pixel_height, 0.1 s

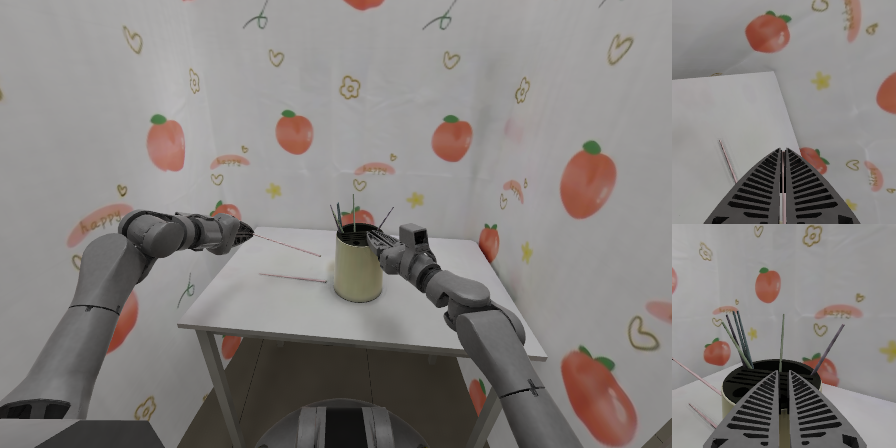R 106 387 679, -40 9 91, 91 0 40, 10. L -261 402 716, 23 48 85, 35 -85 39, 3. Base. Camera 594, 0 46 89, 100 0 0

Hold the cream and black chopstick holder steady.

R372237202499500500499 L246251144491493482497 B500500500
